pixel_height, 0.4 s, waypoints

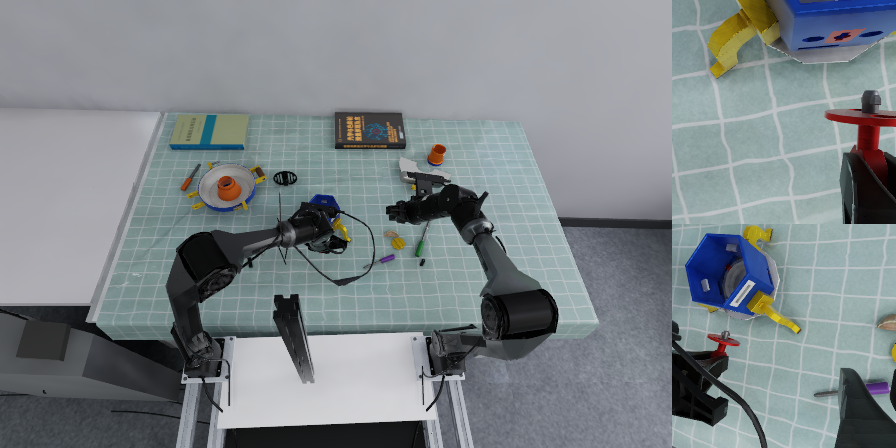R 171 771 498, -39 84 37, 92 36 16, 21. L -26 888 470, 2 96 27, 98 3 -18, 10. Camera 968, 1 85 52, 100 -2 0

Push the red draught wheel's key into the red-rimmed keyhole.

R381215191494492511501 L320245075499491498490
